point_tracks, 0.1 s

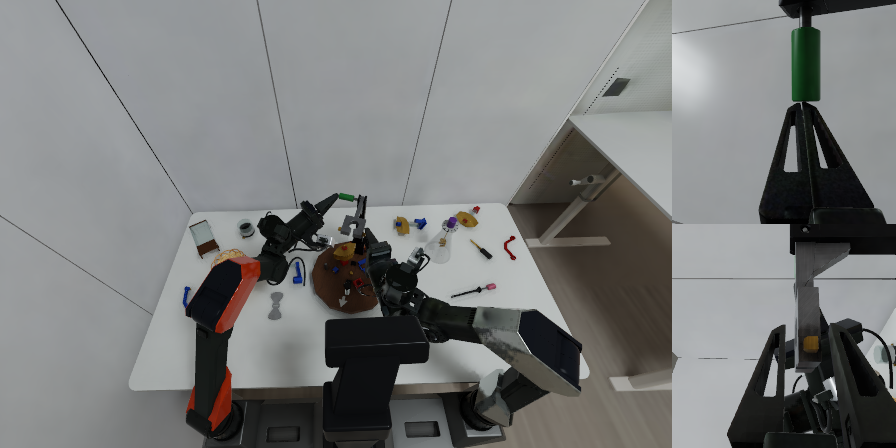R 74 27 685, -25 -76 61, 2 62 78, 25. L -3 -71 767, 76 -65 9, 14 30 95, 0. Camera 831, -2 -62 -79
0: (384.7, 279.5, 0.612)
1: (367.7, 229.7, 0.668)
2: (366.6, 240.9, 0.703)
10: (300.2, 226.4, 0.756)
11: (335.4, 198.6, 0.777)
12: (334.4, 195.7, 0.758)

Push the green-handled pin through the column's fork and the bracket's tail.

0: (384.7, 279.5, 0.612)
1: (367.7, 229.6, 0.667)
2: (366.6, 241.0, 0.703)
10: (304.0, 227.5, 0.757)
11: (339.4, 200.1, 0.778)
12: (338.5, 197.3, 0.759)
